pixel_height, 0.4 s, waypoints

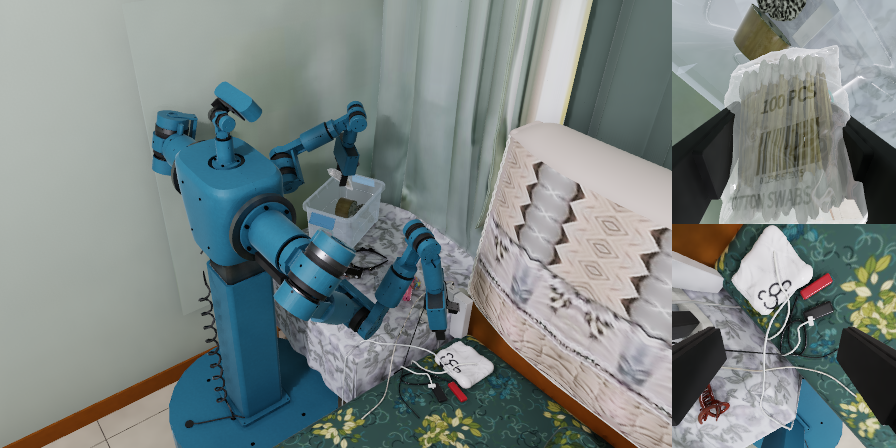R 286 1145 1185, 21 97 14, -10 16 -98, 72. L 18 1083 1877, -16 98 15, 26 19 -95, 45. Camera 1314, 0 56 83, 100 0 0

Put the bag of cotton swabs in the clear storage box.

R440324169500500500500 L337209100495499505455
